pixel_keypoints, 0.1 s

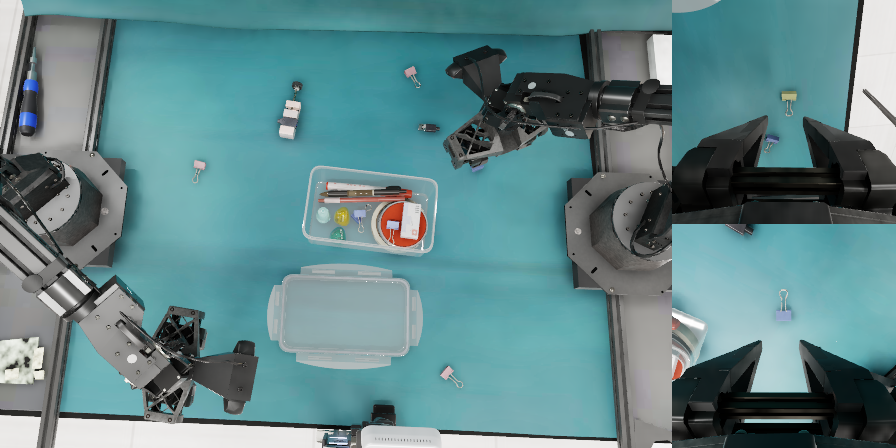R 242 -113 952, 1 25 97, 93 -37 9, 36. L -220 209 872, 0 23 97, -16 96 -23, 35. Camera 969, 0 -24 -97

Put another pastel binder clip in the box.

R669351502631407501664387502 L331708501349738501358678502
